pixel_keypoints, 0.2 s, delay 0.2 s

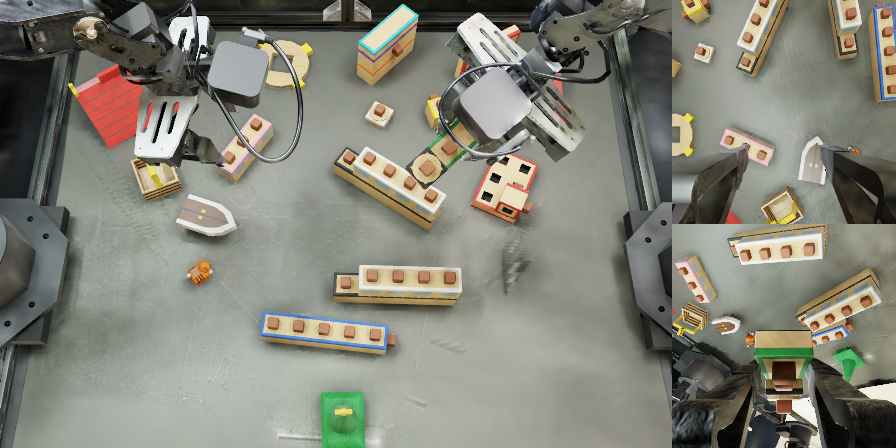R 126 -87 674, -47 44 77, 67 74 -1, 31. L -124 -102 722, 39 33 86, -18 94 -28, 54. Camera 839, 0 -38 -92

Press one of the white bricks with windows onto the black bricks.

R709263494618367488631388489 L350269522398404519416317521
